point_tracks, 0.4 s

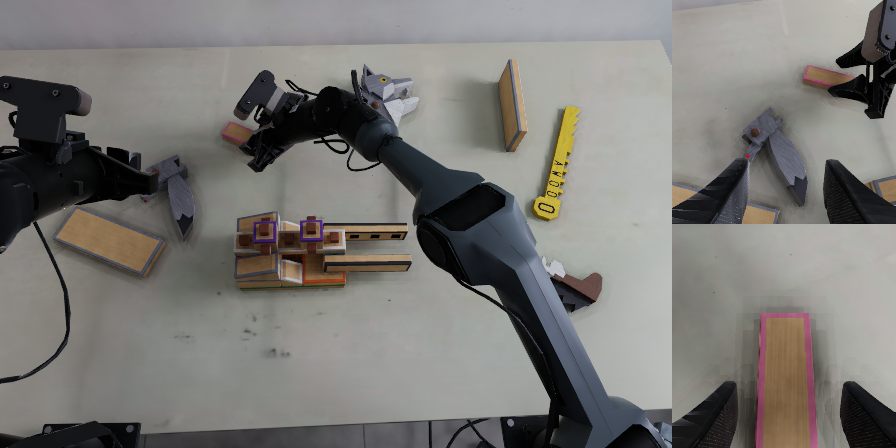R -137 -153 840, -66 2 75, 43 -81 40, 54. L -260 -75 566, 9 -30 95, 99 16 -5, 43. Camera 717, 2 -44 -90
0: (298.4, 123.2, 0.750)
1: (245.6, 151.5, 0.825)
2: (266.9, 119.7, 0.855)
10: (44.4, 182.0, 0.452)
11: (138.7, 163.2, 0.564)
12: (86.6, 155.1, 0.567)

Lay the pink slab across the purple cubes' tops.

0: (293.6, 124.9, 0.756)
1: (241.8, 153.3, 0.831)
2: (262.5, 122.2, 0.861)
10: (44.4, 181.9, 0.452)
11: (139.2, 163.2, 0.564)
12: (86.1, 155.0, 0.567)
